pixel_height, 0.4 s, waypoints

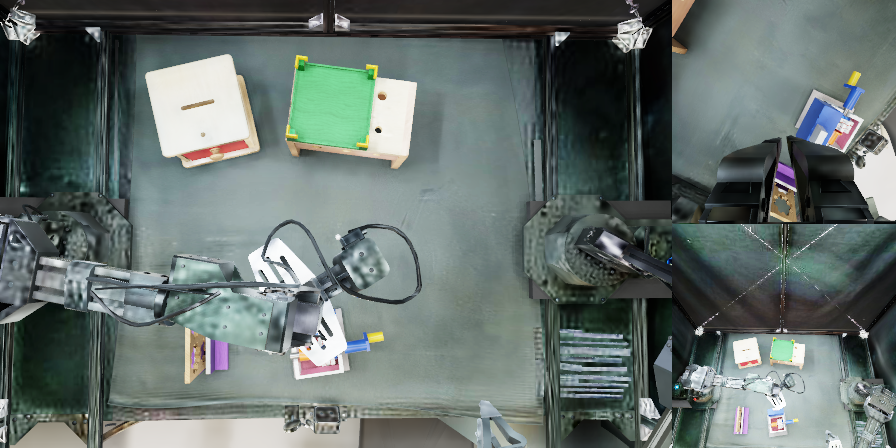R 218 643 -234, -14 75 64, 10 66 -75, 40. L -33 630 -60, 8 100 3, 54 -2 -84, 4. Camera 884, 2 100 6, 100 -2 0

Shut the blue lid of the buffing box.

R484418241499501499501 L303293212496495509496
